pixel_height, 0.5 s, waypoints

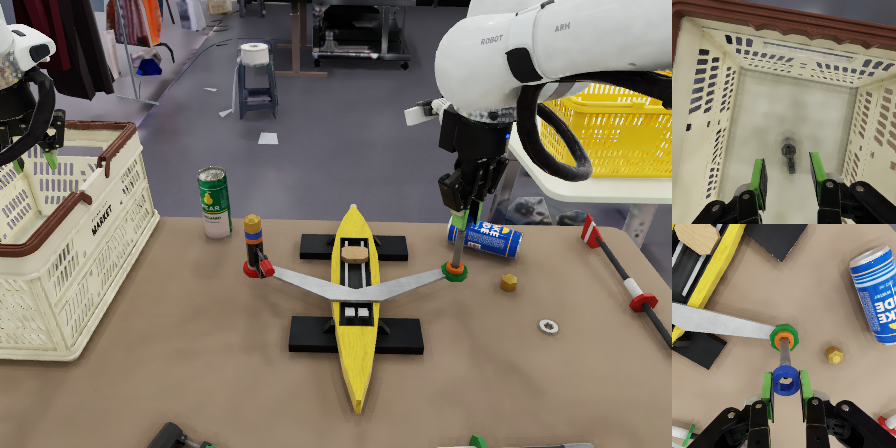R 207 429 660, 0 100 0, 78 0 63, 27. L -483 387 744, -9 95 31, 96 1 27, 43. Camera 585, 1 56 83, 100 -2 0

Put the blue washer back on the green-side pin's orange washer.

R464221150500540501473 L035161198500500500499
